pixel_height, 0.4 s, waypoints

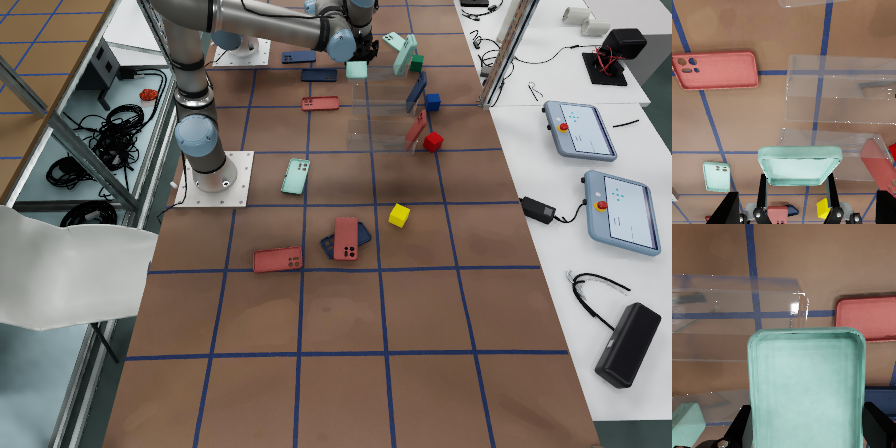R 61 797 1119, 0 94 34, -100 0 -1, 73. L 62 721 1214, 0 82 -58, 100 0 1, 88. Camera 1006, -1 87 50, 100 1 0

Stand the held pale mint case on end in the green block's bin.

R357062209500500500477 L356046232500500500501
